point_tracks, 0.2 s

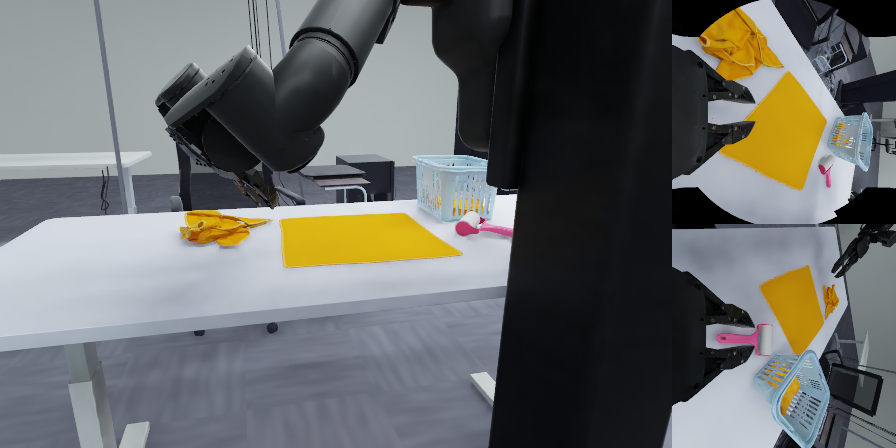R 446 -93 1025, -67 54 51, 44 -26 86, 37. L -151 -51 929, 42 55 72, 76 23 -61, 37. Camera 324, 0 -96 -27
0: (568.0, 154.5, 0.964)
1: (520.0, 187.7, 1.001)
2: (521.6, 183.3, 1.050)
10: (234.5, 164.8, 0.842)
11: (275.7, 203.1, 0.912)
12: (258.5, 198.1, 0.946)

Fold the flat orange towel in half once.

0: (563.7, 156.2, 0.959)
1: (516.3, 190.1, 0.993)
2: (517.2, 185.7, 1.042)
10: (236.7, 167.1, 0.841)
11: (277.7, 205.9, 0.909)
12: (261.1, 200.7, 0.944)
